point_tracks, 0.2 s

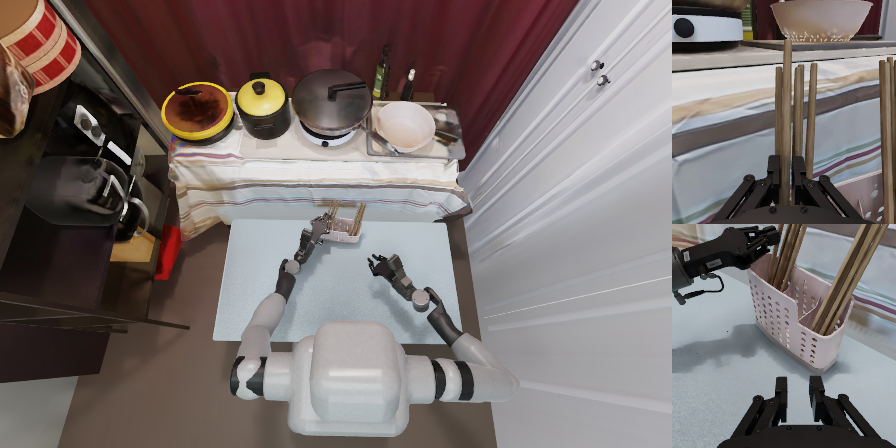R 146 139 1244, -59 -53 61, 78 -57 26, 18. L -38 -36 1308, 51 -83 22, 86 49 -16, 9. Camera 1390, 2 -38 -92
0: (392.9, 277.3, 1.170)
1: (368.5, 261.3, 1.239)
2: (375.6, 255.6, 1.249)
10: (312.2, 239.4, 1.282)
11: (330.0, 217.3, 1.306)
12: (324.2, 213.9, 1.310)

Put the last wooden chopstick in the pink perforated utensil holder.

0: (392.9, 277.3, 1.171)
1: (368.5, 261.3, 1.239)
2: (375.5, 255.6, 1.249)
10: (312.1, 239.6, 1.284)
11: (331.7, 218.4, 1.306)
12: (322.5, 213.2, 1.313)
